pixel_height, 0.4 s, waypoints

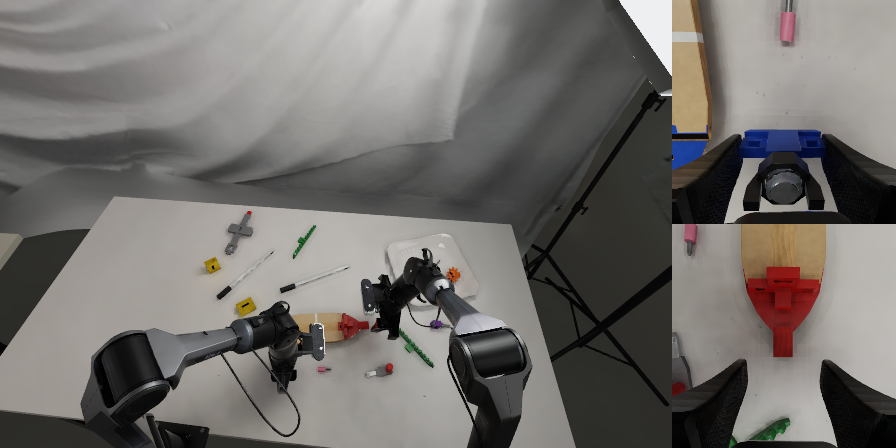R 122 852 394, -36 93 -3, -6 1 100, 55. L -93 865 281, -1 100 0, 7 0 -100, 60. Camera 919, 2 77 64, 100 -3 0

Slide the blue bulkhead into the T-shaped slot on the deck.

R372320056501499500490 L286361052500500500489
